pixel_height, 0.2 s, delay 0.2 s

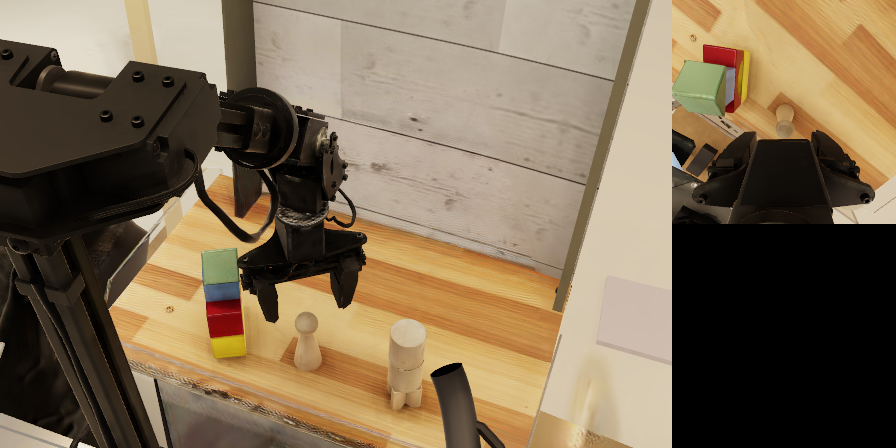R -25 512 454, -1 100 0, 96 1 28, 49. Camera 599, 0 69 73, 100 0 0

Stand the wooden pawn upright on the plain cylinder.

R305308071500499500501
